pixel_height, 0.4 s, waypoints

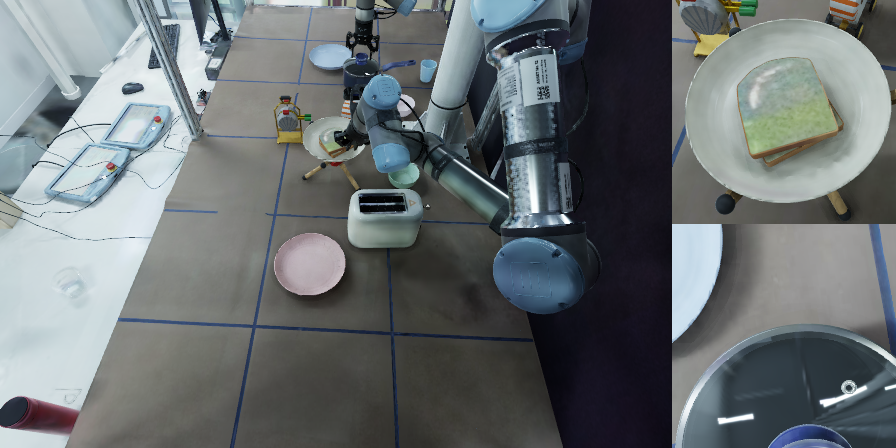R 123 874 1531, -1 100 0, 97 1 -22, 79. L 52 720 785, -16 88 44, 98 9 18, 20. Camera 1008, 1 82 57, 100 -1 0

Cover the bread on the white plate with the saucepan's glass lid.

R362057133500500500460 L352146287500500500499
